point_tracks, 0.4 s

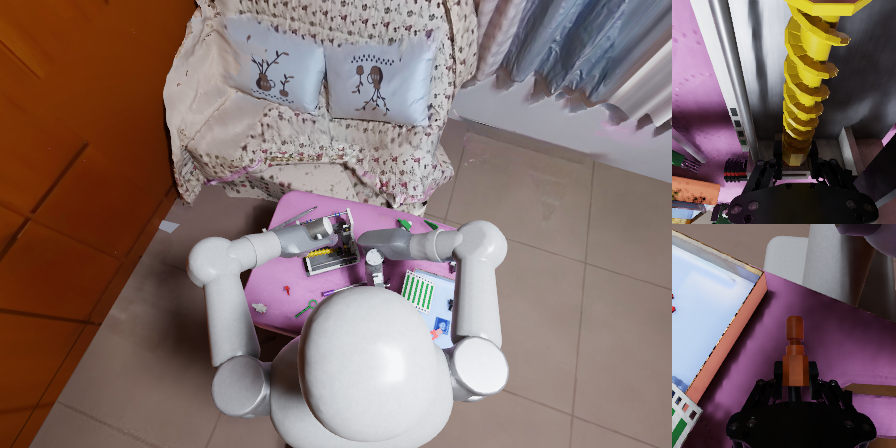R 147 316 1163, 12 91 40, -99 16 -6, 24. L 26 88 1260, 34 28 90, -26 -89 37, 24. Camera 1262, -2 -37 -93
0: (375.5, 285.7, 1.115)
1: (384.1, 313.1, 1.164)
2: (371.9, 315.3, 1.162)
10: (331.8, 239.7, 1.152)
11: (341.3, 241.8, 1.268)
12: (344.4, 252.4, 1.252)

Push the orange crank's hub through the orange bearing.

0: (379.0, 271.1, 1.123)
1: (378.4, 299.9, 1.174)
2: (372.8, 299.7, 1.174)
10: (332.1, 240.1, 1.156)
11: (342.4, 245.0, 1.268)
12: (343.8, 249.8, 1.260)
